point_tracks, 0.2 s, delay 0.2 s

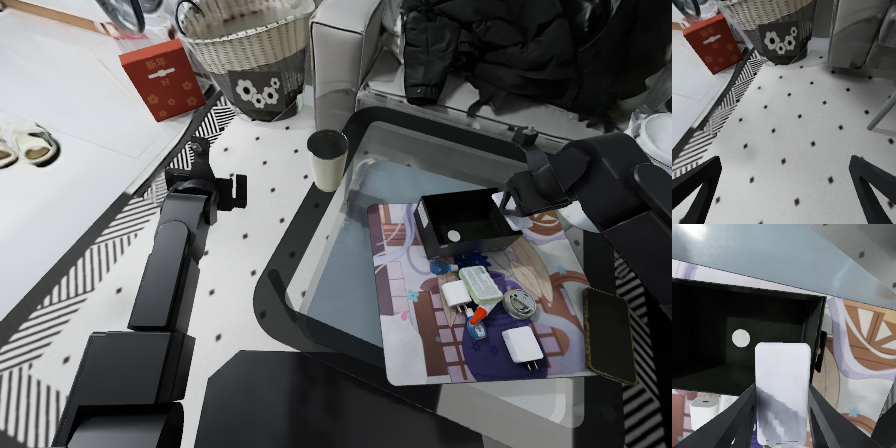R 329 -32 552, -7 32 95, 97 -22 14, 37. L -256 -98 637, -10 -46 88, 99 8 15, 99. Base. Camera 581, 2 -49 -87
0: (565.6, 176.3, 0.438)
1: (500.2, 209.9, 0.548)
2: (527.7, 203.4, 0.556)
10: (198.7, 200.2, 0.531)
11: (244.9, 180.9, 0.646)
12: (186.3, 175.4, 0.628)
base: (0.000, 0.000, 0.000)

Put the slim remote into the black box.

0: (524.5, 179.6, 0.472)
1: (472.7, 207.6, 0.584)
2: (494.3, 204.7, 0.589)
base: (0.000, 0.000, 0.002)
